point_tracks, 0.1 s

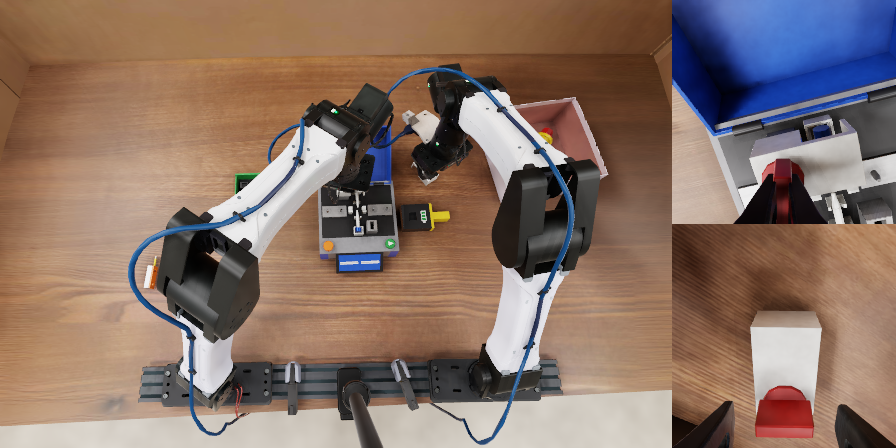R 209 -121 820, 0 32 95, 84 -51 18, 50. L 15 -83 731, 3 14 99, 98 21 -6, 7. Camera 787, 0 -31 -95
0: (447.8, 139.1, 0.707)
1: (419.2, 176.5, 0.814)
2: (444.9, 160.8, 0.826)
10: (343.2, 162.5, 0.612)
11: (350.8, 182.4, 0.730)
12: (337.1, 179.6, 0.731)

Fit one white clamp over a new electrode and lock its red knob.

0: (447.8, 139.2, 0.706)
1: (419.2, 176.4, 0.814)
2: (444.8, 160.8, 0.826)
10: (342.9, 164.3, 0.615)
11: (348.8, 183.7, 0.733)
12: (338.8, 181.6, 0.734)
